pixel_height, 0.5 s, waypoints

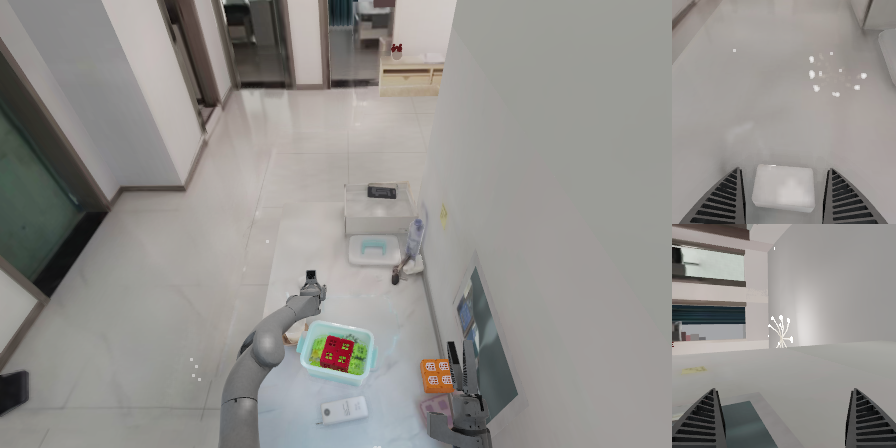R 283 825 379, 0 -41 91, 0 -91 -41, 119. L -126 1274 852, -4 75 66, 100 0 6, 79. Camera 1292, -2 72 70, 100 2 0

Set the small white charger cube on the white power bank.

R459345467 L314287020500500500480
